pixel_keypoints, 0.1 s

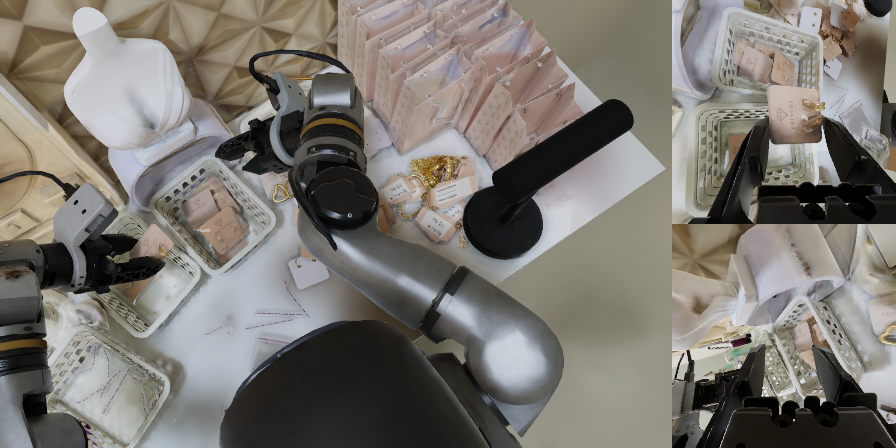R -133 -84 689, -79 18 59, 61 26 74, 44. L -239 38 649, 57 -6 82, 73 49 -48, 46. Camera 743, 0 -34 -94

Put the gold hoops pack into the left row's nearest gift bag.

R456392523361414483395444497 L209571505322572504295535502
